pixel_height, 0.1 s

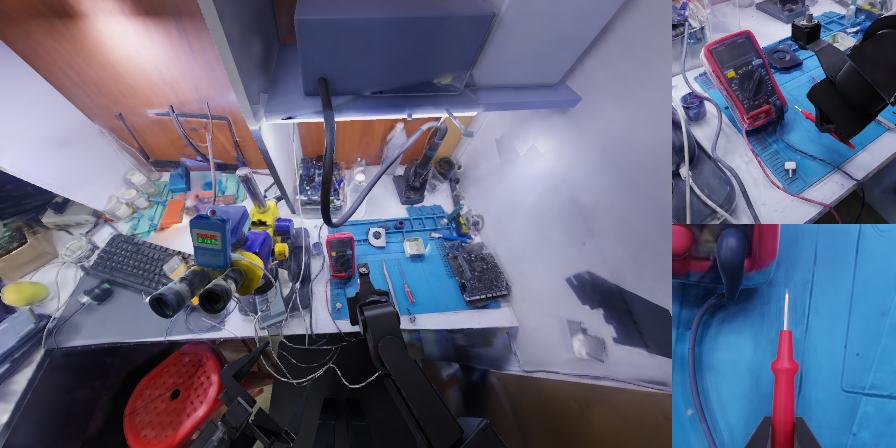R 72 614 121, -7 90 42, 98 -1 17, 9. L -91 452 -25, 52 32 79, 83 0 -55, 100. Base. Camera 654, 0 86 51, 100 0 0

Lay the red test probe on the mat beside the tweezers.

R363298043501500501491 L286366202500500500499
